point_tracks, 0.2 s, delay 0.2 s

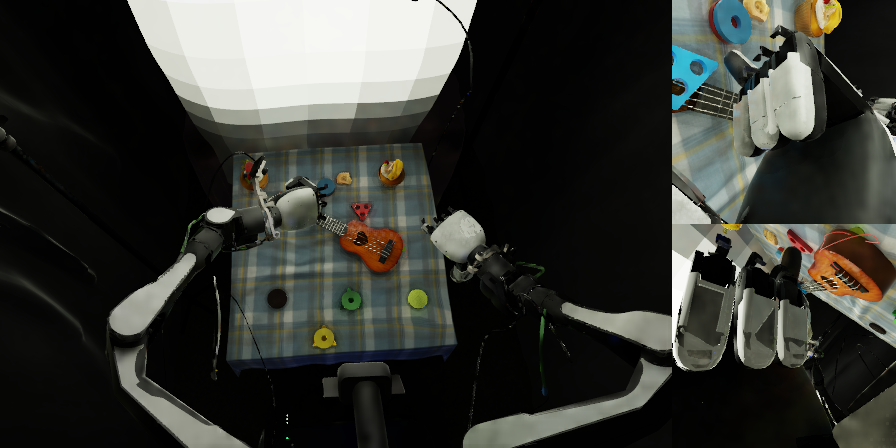R 238 55 1082, -41 34 84, 49 86 -11, 93, tips 37 135 71, 40 13 87, 26 79 3, 39 82 -12, 57 74 -22. L -94 -64 1146, -1 -11 99, 99 -14 -1, 54, tips 21 -113 83, 23 -36 89, 19 -76 14, 35 -76 4, 52 -75 -7. Camera 1095, -1 -37 -93
0: (478.1, 230.8, 0.980)
1: (429.6, 226.8, 1.088)
2: (455.9, 270.7, 1.075)
3: (0.037, 0.135, 0.071)
4: (0.040, 0.013, 0.087)
5: (0.026, 0.079, 0.003)
6: (0.039, 0.082, -0.012)
7: (0.057, 0.074, -0.022)
10: (292.2, 200.0, 1.027)
11: (311.8, 194.6, 1.146)
12: (280.6, 198.9, 1.146)
13: (0.021, -0.113, 0.083)
14: (0.023, -0.036, 0.089)
15: (0.019, -0.076, 0.014)
16: (0.035, -0.076, 0.004)
17: (0.052, -0.075, -0.007)

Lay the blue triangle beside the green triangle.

10: (294.0, 201.8, 1.037)
11: (313.1, 197.1, 1.156)
12: (283.0, 200.9, 1.157)
13: (0.021, -0.112, 0.082)
14: (0.023, -0.037, 0.089)
